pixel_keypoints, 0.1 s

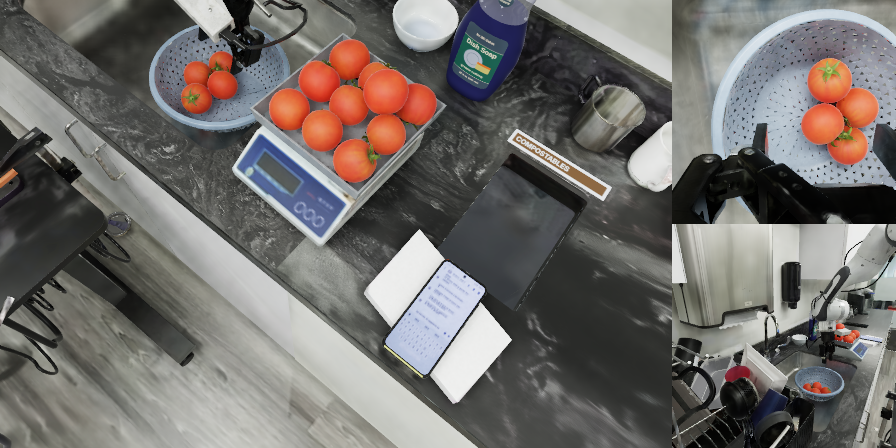R -196 -288 816, -32 40 86, -69 -72 8, 77. Camera 672, 6 -41 -91

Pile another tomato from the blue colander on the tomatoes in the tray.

R390177547397282544358230532
